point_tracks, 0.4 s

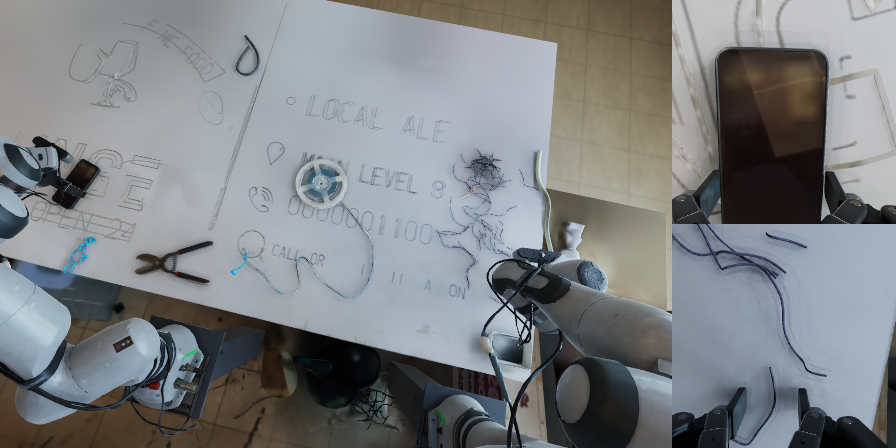R 535 200 1046, 1 26 97, 99 14 -4, 48. L -877 -115 1137, -1 26 97, 88 46 -12, 87. Camera 1076, 0 -25 -97
0: (531.5, 286.1, 0.930)
1: (498.9, 287.6, 1.047)
2: (521.1, 290.8, 1.044)
10: (44.1, 175.3, 1.021)
11: (86.4, 196.6, 1.131)
12: (61.1, 182.4, 1.143)

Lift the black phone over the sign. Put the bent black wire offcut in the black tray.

0: (531.9, 285.8, 0.930)
1: (507.1, 288.4, 1.046)
2: (513.6, 289.4, 1.045)
10: (43.6, 175.2, 1.021)
11: (80.7, 193.5, 1.133)
12: (66.2, 185.3, 1.140)
